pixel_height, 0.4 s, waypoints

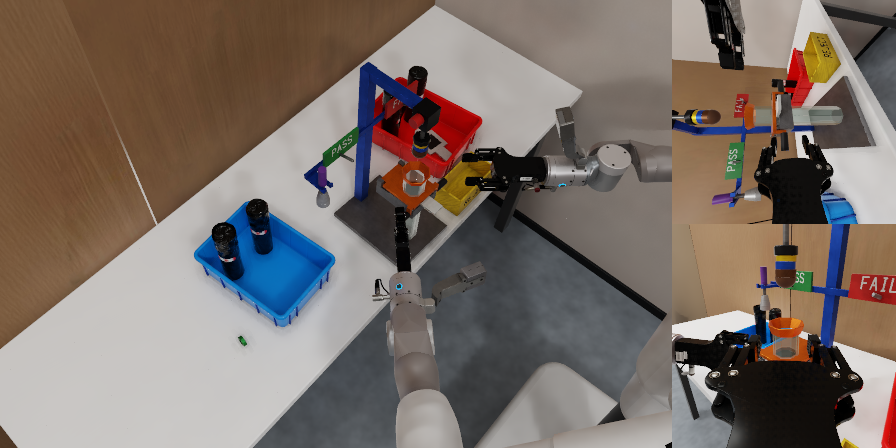R 255 949 741, -100 -1 0, 0 0 100, 47. L 129 1043 684, 0 13 99, 12 98 -13, 48. Camera 1183, 0 84 55, 100 0 0

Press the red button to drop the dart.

R471169234500500500501 L401234160501500491501
